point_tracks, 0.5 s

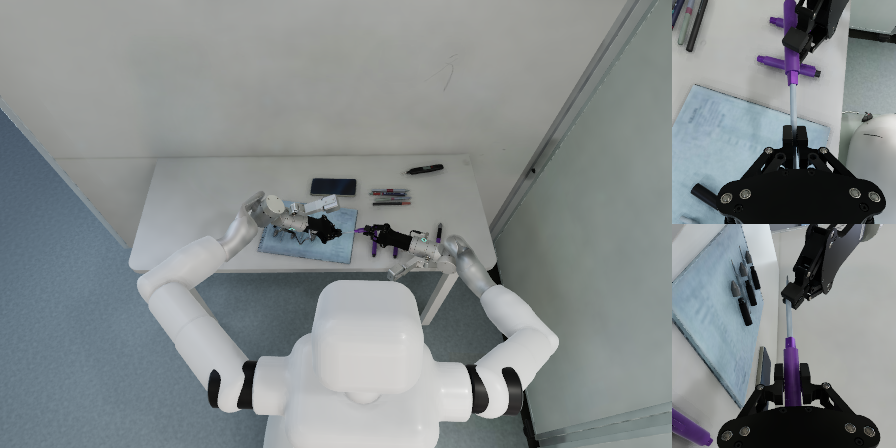R 100 21 1261, -92 -30 27, -2 -65 -76, 14. L 5 28 1249, 75 23 62, 18 83 -53, 4. Camera 1179, 1 -54 -84
0: (405.6, 242.8, 1.228)
1: (368.1, 234.3, 1.274)
2: (368.6, 227.4, 1.248)
10: (306.7, 224.0, 1.175)
11: (338.4, 236.2, 1.243)
12: (337.0, 229.8, 1.256)

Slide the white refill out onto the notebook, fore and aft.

0: (406.7, 243.9, 1.222)
1: (370.0, 232.9, 1.269)
2: (370.3, 228.6, 1.254)
10: (292.2, 227.9, 1.171)
11: (324.4, 237.4, 1.244)
12: (322.8, 232.0, 1.255)
